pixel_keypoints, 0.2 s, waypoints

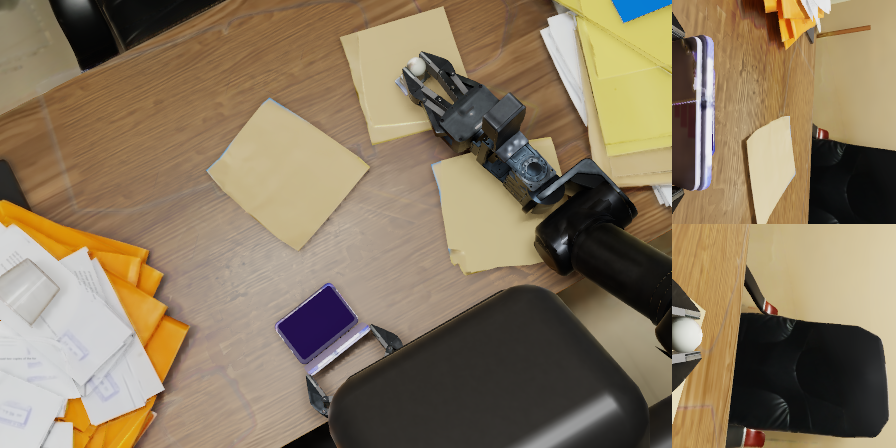R 114 -210 1148, -67 -71 20, 74 -67 9, 25. L 2 165 1107, -58 -70 42, 79 -60 10, 97. Camera 1157, 0 -16 -99

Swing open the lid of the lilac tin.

R643366502573289505590267504 L556792500534647500469724500
